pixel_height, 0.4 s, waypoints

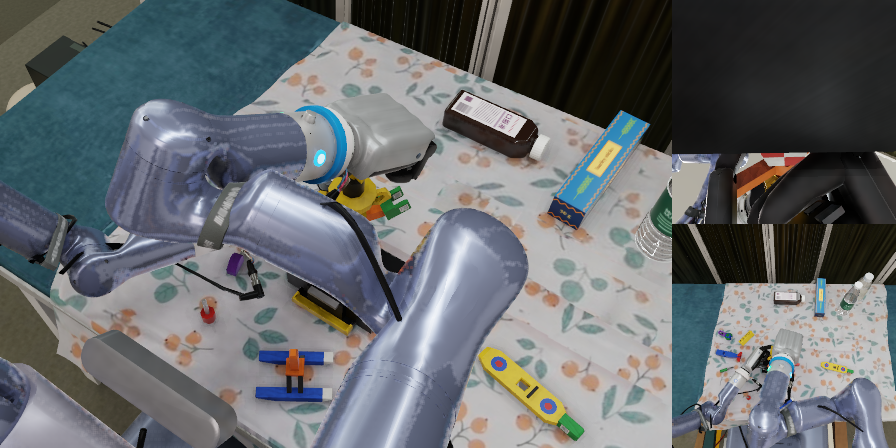R 18 574 475, -36 85 38, 74 1 67, 10, tips -36 79 125, -36 113 133, -33 84 80, -50 84 71, -68 90 65. L 17 717 479, 79 -26 -56, 57 -2 82, 41, tips 47 60 130, 50 122 137, 39 83 80, 54 84 68, 70 91 59. Camera 822, 0 82 57, 100 0 0

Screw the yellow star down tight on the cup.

R353166249500500500522t499493502i499504502r500500500 L349237104500500500522t500493500i500505501m500500500
